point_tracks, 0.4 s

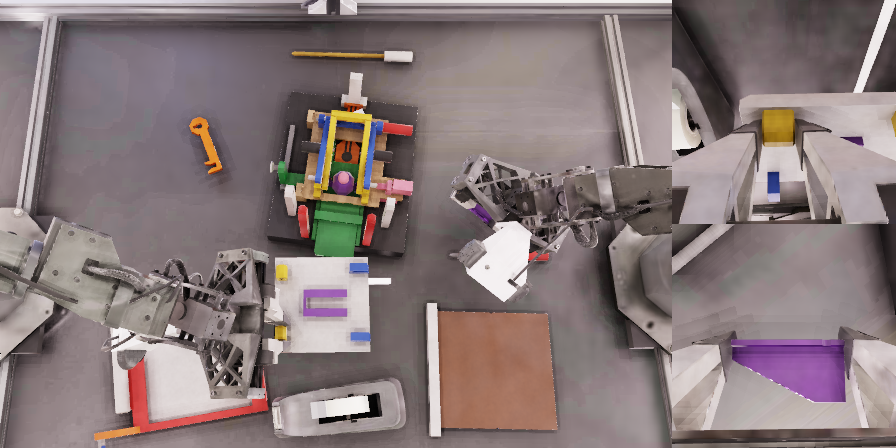R 189 -27 796, -30 4 95, -79 -57 -22, 56. L -63 125 686, 43 26 87, 0 -96 28, 16. Camera 798, 1 -30 -96
0: (534.3, 196.3, 0.681)
1: (499.9, 220.2, 0.804)
2: (457.5, 187.4, 0.788)
10: (217.2, 321.1, 0.582)
11: (280.8, 317.2, 0.691)
12: (280.1, 349.4, 0.681)

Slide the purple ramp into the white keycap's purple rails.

0: (525.8, 201.0, 0.681)
1: (494.7, 213.3, 0.804)
2: (455.7, 192.6, 0.789)
10: (228.2, 333.0, 0.622)
11: (286.4, 334.0, 0.729)
12: (286.0, 351.8, 0.723)
